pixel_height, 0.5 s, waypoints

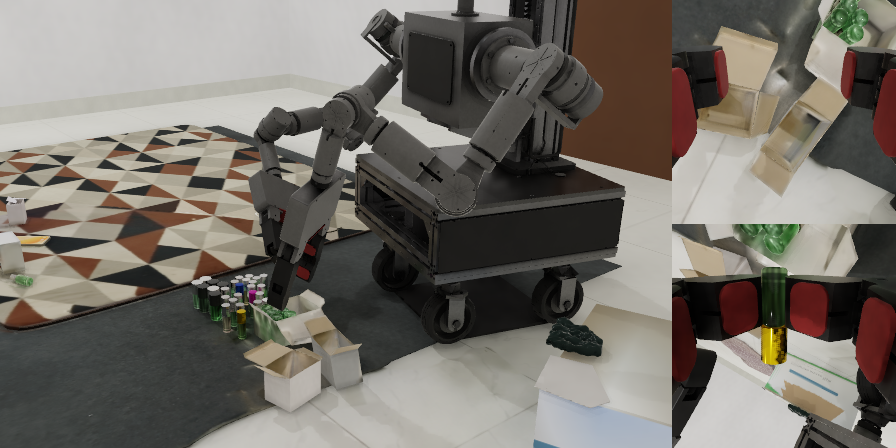R -100 784 1787, 24 62 -74, 64 48 61, 2. L -102 719 1552, -24 94 26, 48 -12 87, 106. Camera 947, 0 34 94, 100 0 0

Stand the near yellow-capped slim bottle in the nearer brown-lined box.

R299273171495513477498 L293273249507478489499
